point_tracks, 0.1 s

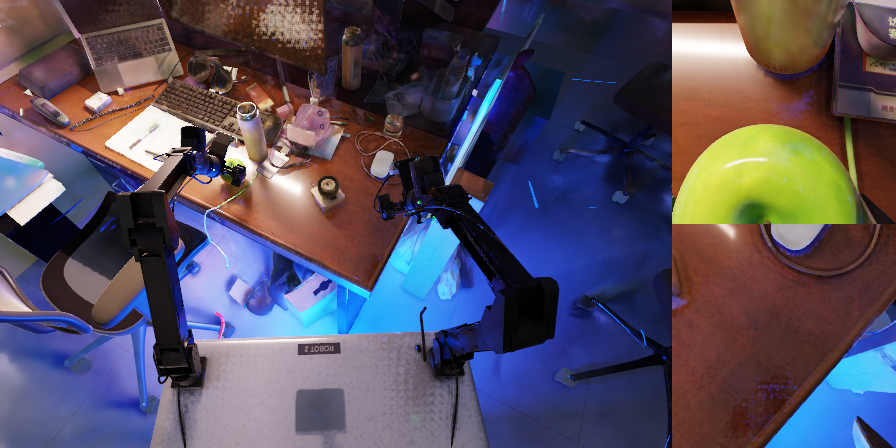R 170 -58 922, -16 -7 99, 96 -24 14, 87. L -318 -163 1101, 28 -4 96, 89 37 -25, 87. Camera 886, 0 -54 -84
0: (421.3, 201.3, 0.803)
1: (383.0, 206.0, 0.914)
2: (422.5, 196.4, 0.929)
10: (207.0, 166.0, 0.986)
11: (246.1, 176.6, 1.088)
12: (217.2, 164.8, 1.114)

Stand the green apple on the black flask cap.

0: (420.8, 201.2, 0.805)
1: (382.6, 205.9, 0.915)
2: (422.0, 196.2, 0.930)
10: (207.1, 166.1, 0.987)
11: (246.0, 176.4, 1.089)
12: (217.6, 164.9, 1.115)
